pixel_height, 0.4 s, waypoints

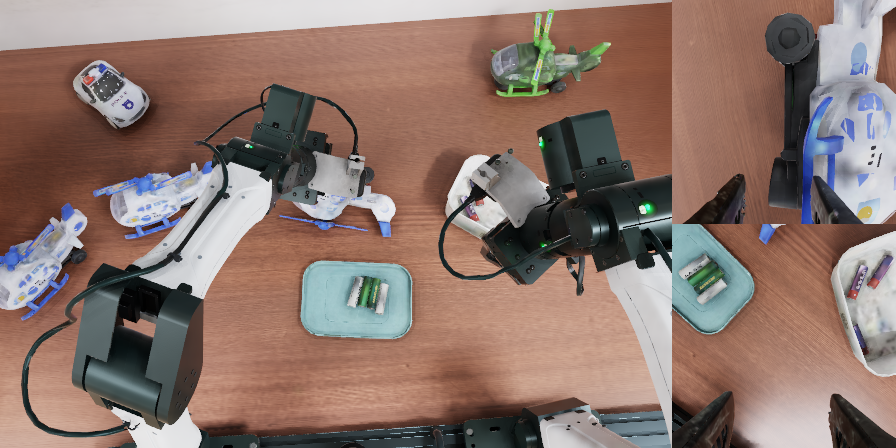R 204 655 202, -21 96 20, 76 3 65, 45. L -25 787 364, 33 86 40, -16 46 -87, 29. Camera 900, 0 95 32, 100 0 0

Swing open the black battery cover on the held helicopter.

R502241245500500500501 L321171097496500502499
